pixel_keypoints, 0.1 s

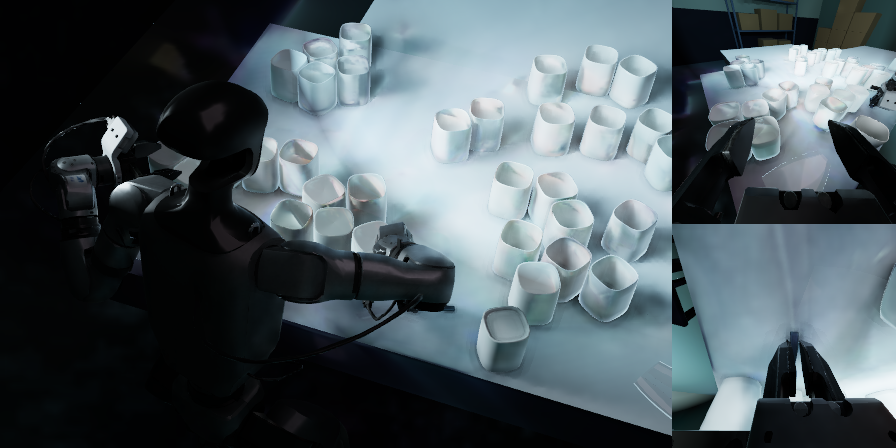R 137 143 1505, 24 65 72, -4 -73 68, 9. L -301 -113 1503, 82 -20 54, 54 59 -60, 80. Camera 1220, 0 -68 -74

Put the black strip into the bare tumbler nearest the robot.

R564549491578620494576606490
